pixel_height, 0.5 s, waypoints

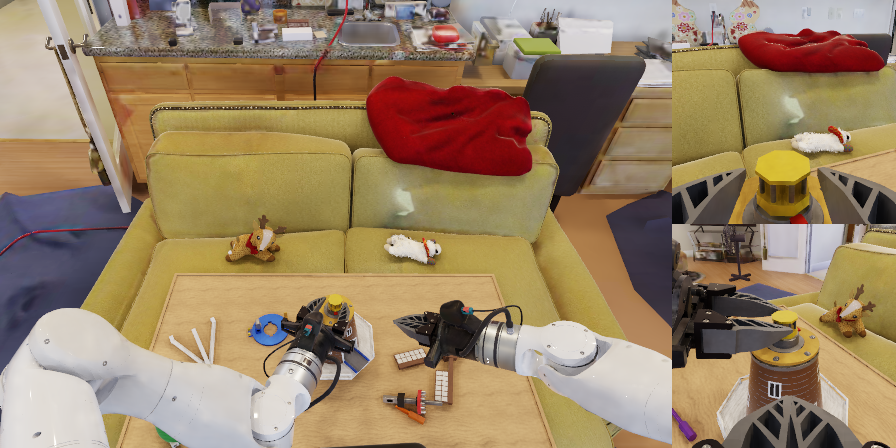R 141 732 505, -82 34 46, 49 0 87, 0. L 7 753 566, 35 15 92, 93 1 -36, 40. Camera 979, 1 68 74, 100 -2 0

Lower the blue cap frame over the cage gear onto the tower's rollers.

R402326246500500500500 L326317240500500500501
